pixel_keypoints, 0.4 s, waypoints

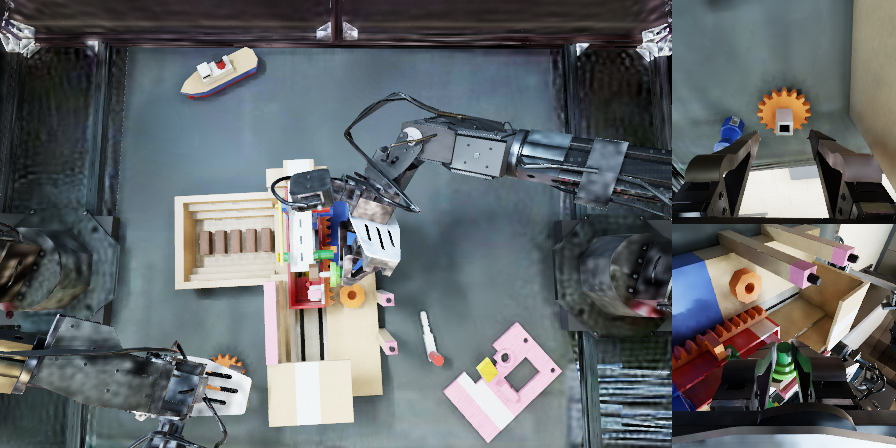R 17 64 543, -37 74 55, 7 62 -78, 13. L -184 233 590, -3 37 93, 99 15 -3, 47. Camera 699, 0 -12 -99

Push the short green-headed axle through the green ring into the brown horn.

R548470499509563490510578509 L353731500401737500356726500
